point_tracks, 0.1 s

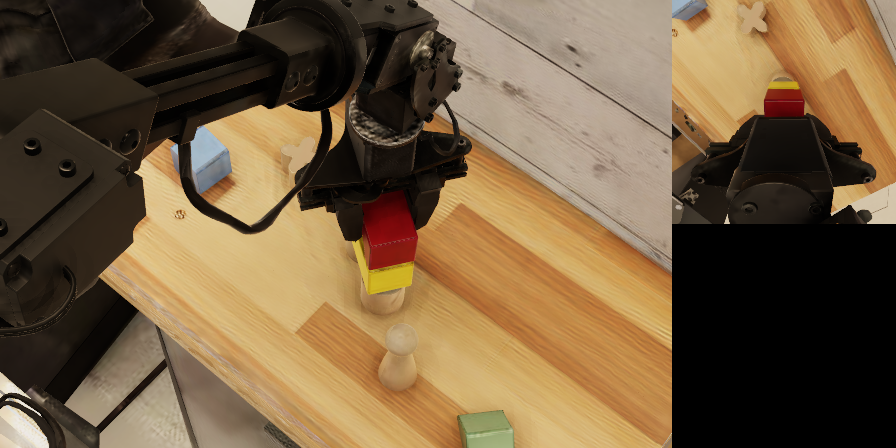R 27 -9 650, 0 50 87, 97 -21 12, 30. Camera 637, 0 -51 -86
0: (390.4, 90.0, 0.546)
1: (341.4, 218.4, 0.647)
2: (420.0, 201.7, 0.653)

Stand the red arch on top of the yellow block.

0: (388.8, 94.7, 0.549)
1: (347.6, 221.7, 0.650)
2: (412.7, 207.3, 0.655)
